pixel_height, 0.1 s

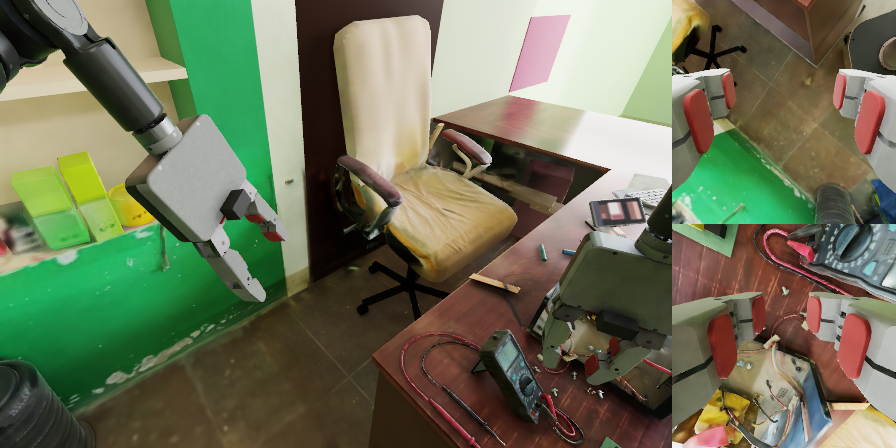R 414 530 318, 0 100 1, -88 0 48, 50. L -123 392 428, 33 93 18, -24 27 -93, 106. Base. Camera 607, 0 58 82, 100 0 0

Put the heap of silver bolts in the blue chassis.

R570365077500500500502 L267264216500500500500 B500500500
